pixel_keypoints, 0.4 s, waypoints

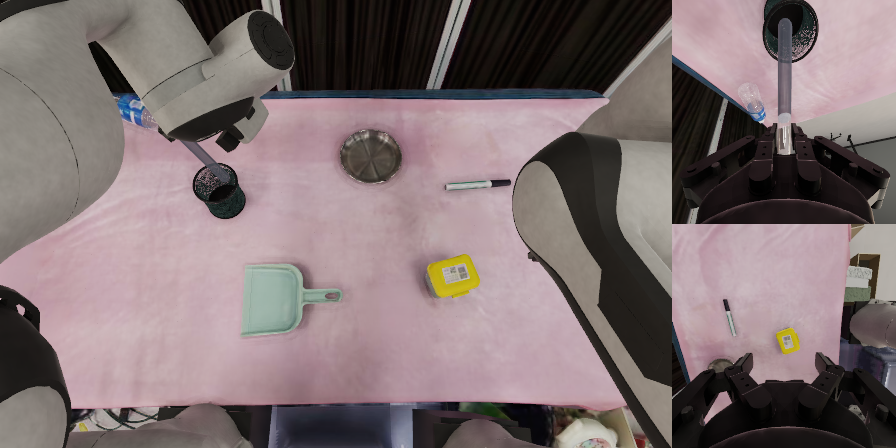R 271 0 581, -1 36 93, -6 93 -36, 85. L -283 -178 730, -64 10 76, -40 81 -44, 19. Camera 850, -1 -36 -93

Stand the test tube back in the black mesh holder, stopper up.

L375347533336375521342362510
